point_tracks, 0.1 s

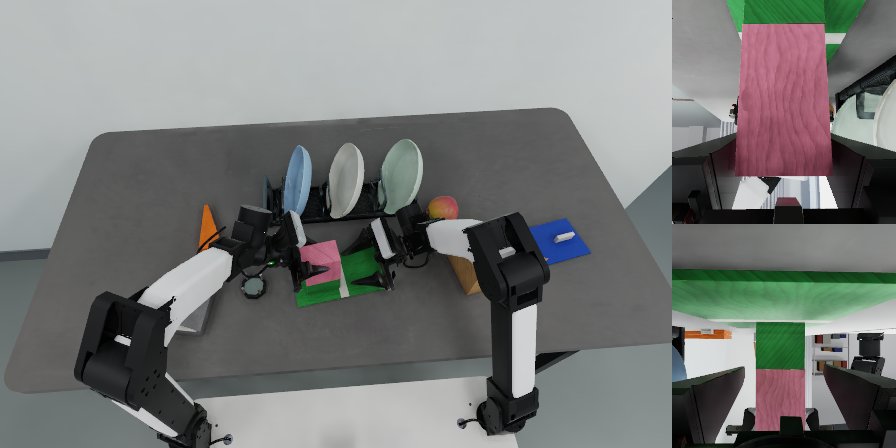R 36 103 920, -92 37 16, 23 82 -53, 73. L -33 74 852, 80 14 58, -24 -81 53, 52. Camera 878, -1 -55 -83
0: (399.2, 249.6, 0.901)
1: (346.4, 250.8, 0.945)
2: (356.4, 285.4, 0.896)
10: (271.4, 252.1, 0.783)
11: (317.3, 243.9, 0.871)
12: (324.4, 272.2, 0.833)

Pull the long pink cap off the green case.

0: (399.1, 249.8, 0.901)
1: (346.3, 251.0, 0.946)
2: (356.3, 285.8, 0.896)
10: (271.4, 252.1, 0.783)
11: (318.0, 246.6, 0.867)
12: (323.7, 269.3, 0.837)
